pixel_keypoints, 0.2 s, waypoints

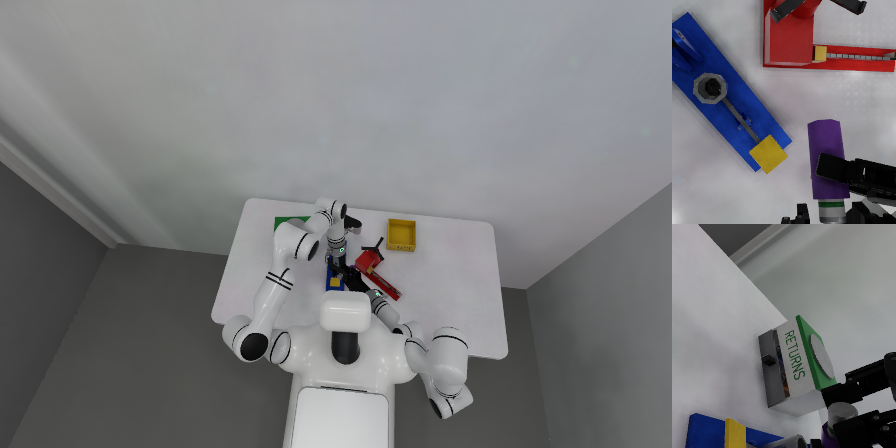R 38 182 1298, -53 -48 69, 17 -87 -47, 31. L 13 190 1270, 6 72 69, 76 41 -50, 41. Camera 1379, 0 -51 -86

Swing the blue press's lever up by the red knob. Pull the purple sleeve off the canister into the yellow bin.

R529602500509579498511567502 L502547501507582507500577495
